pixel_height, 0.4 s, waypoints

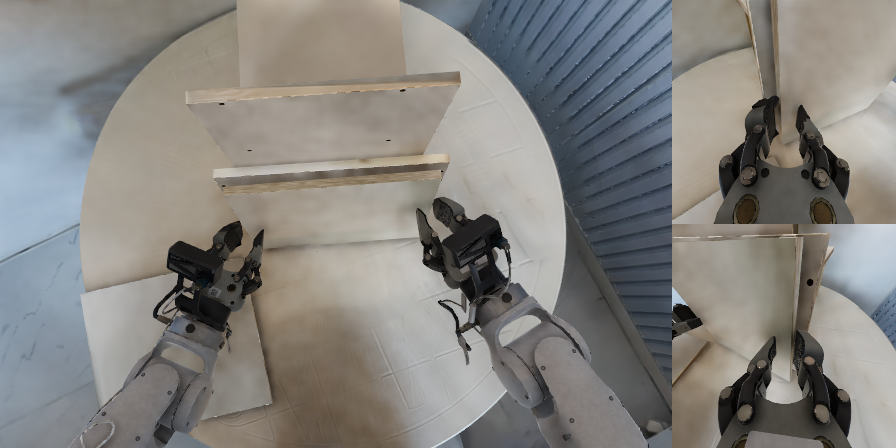R 121 746 123, -52 22 82, 85 9 52, 23. L -139 792 95, 38 23 90, 93 -10 -37, 24. Camera 896, -1 99 14, 100 1 0

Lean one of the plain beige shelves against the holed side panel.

R432212155500499501506 L246238107500500499505
